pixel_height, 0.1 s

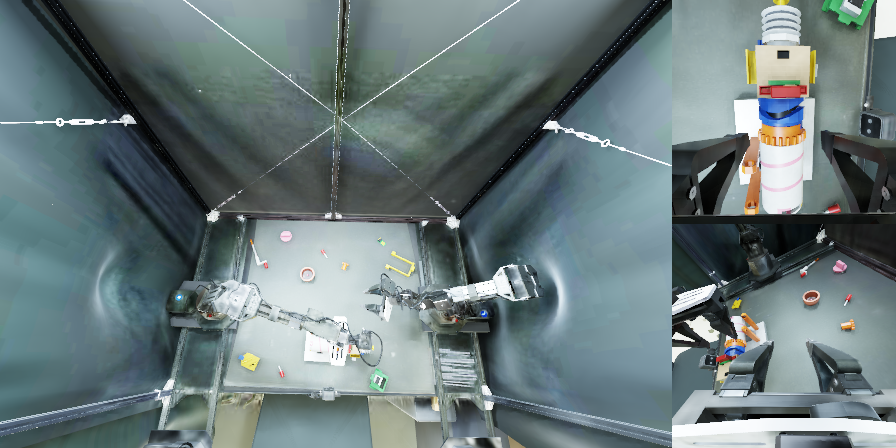R 147 1081 201, -88 45 13, 28 28 92, 49. L 45 1109 46, 14 99 -10, -7 -9 -99, 63. Camera 1252, 3 90 43, 100 -3 0

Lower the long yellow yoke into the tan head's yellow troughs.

R365294161504495487499 L336343148498500502501
